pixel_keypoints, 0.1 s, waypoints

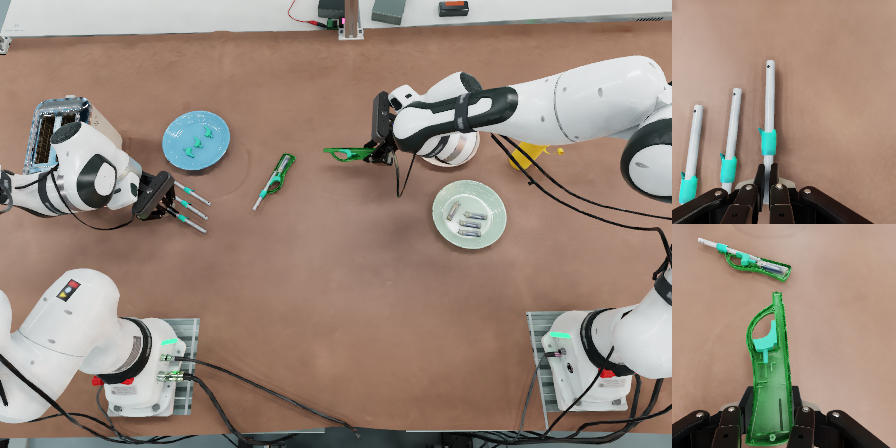R 89 -194 1092, -54 24 81, 7 -94 32, 38. L -452 -33 1110, 28 44 86, -50 83 -26, 8. Camera 1050, -2 -32 -95

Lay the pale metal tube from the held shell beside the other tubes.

R561368500532400506533390495 L309452500334494499342476502
